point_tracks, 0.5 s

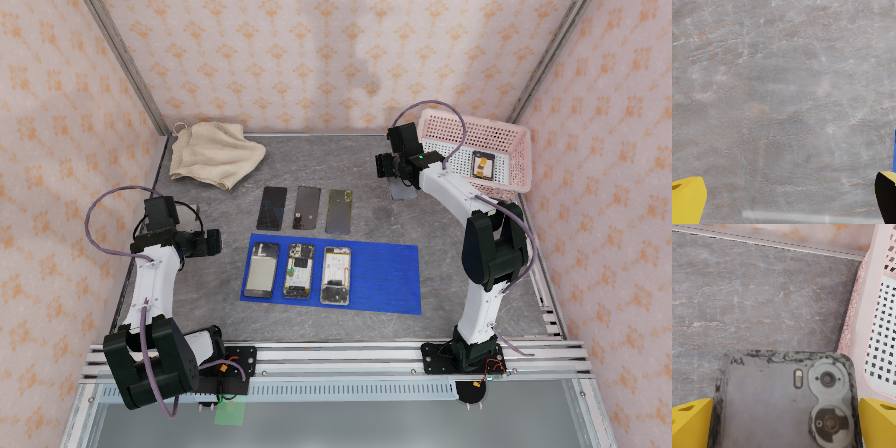R 173 -173 1026, 1 -23 97, 99 -14 -5, 73. L -357 48 934, -6 2 100, 99 -8 6, 86. Camera 945, 2 -50 -86
0: (405.1, 165.7, 0.909)
1: (381.3, 164.7, 1.028)
2: (414.5, 159.9, 1.024)
10: (178.6, 244.3, 0.815)
11: (217.0, 241.0, 0.937)
12: (174.9, 244.4, 0.931)

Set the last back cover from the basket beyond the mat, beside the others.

0: (389.7, 181.3, 0.934)
1: (373.1, 174.1, 1.051)
2: (399.9, 173.5, 1.046)
10: (178.7, 244.2, 0.815)
11: (217.0, 241.0, 0.938)
12: (175.1, 244.4, 0.931)
